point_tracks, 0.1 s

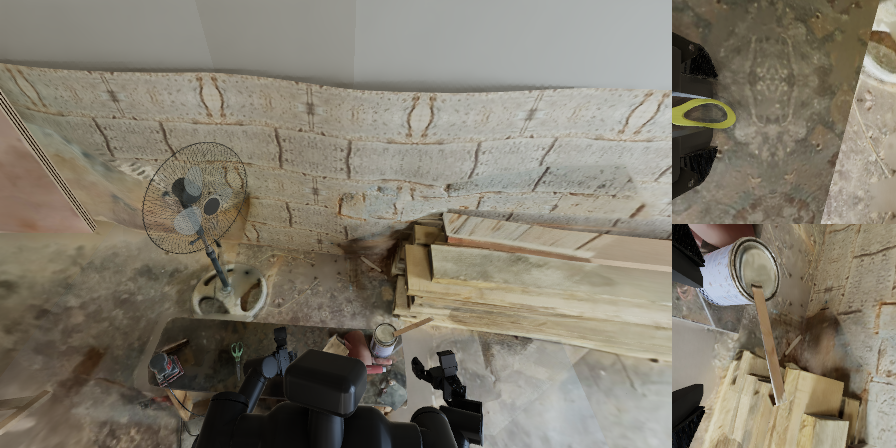R 349 507 1205, -15 -19 97, 98 -16 12, 82. L -224 600 1392, -9 33 94, 98 -16 15, 27. Camera 1443, 0 -69 -73
0: (440.0, 374.0, 1.088)
1: (412.9, 356.3, 1.199)
2: (437.7, 351.0, 1.211)
10: (284.6, 359.0, 1.279)
11: (291.7, 355.8, 1.396)
12: (281.2, 358.1, 1.389)

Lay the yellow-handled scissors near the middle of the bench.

10: (284.9, 358.3, 1.284)
11: (288.8, 355.6, 1.398)
12: (284.4, 356.6, 1.396)
